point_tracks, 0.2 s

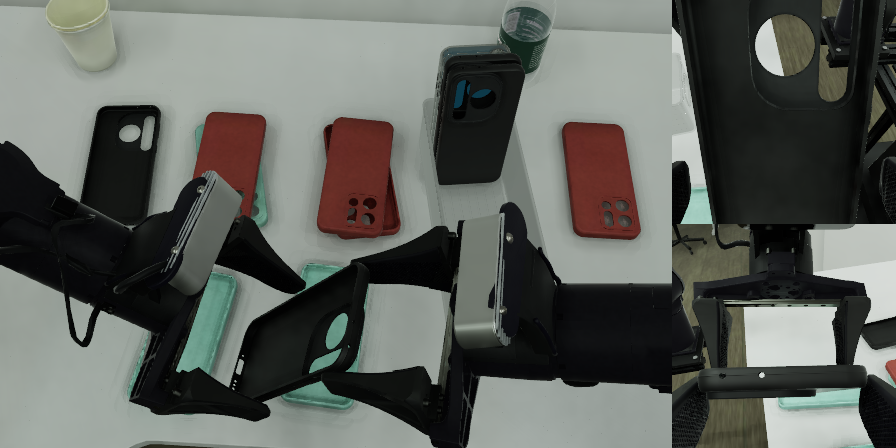R 14 66 464, -91 3 40, 22 -80 56, 79. L -49 87 515, 79 47 39, -20 80 -56, 98. Camera 691, 0 -50 -86
0: (544.0, 329.5, 0.415)
1: (340.9, 394.0, 0.436)
2: (370.8, 262.3, 0.491)
10: (121.5, 269.1, 0.469)
11: (247.9, 418.5, 0.482)
12: (289.0, 274.9, 0.549)

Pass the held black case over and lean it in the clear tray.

0: (544.0, 329.5, 0.415)
1: (342.7, 386.0, 0.439)
2: (369.4, 268.6, 0.488)
10: (100.0, 257.2, 0.464)
11: (228.2, 409.8, 0.476)
12: (272.0, 263.7, 0.544)
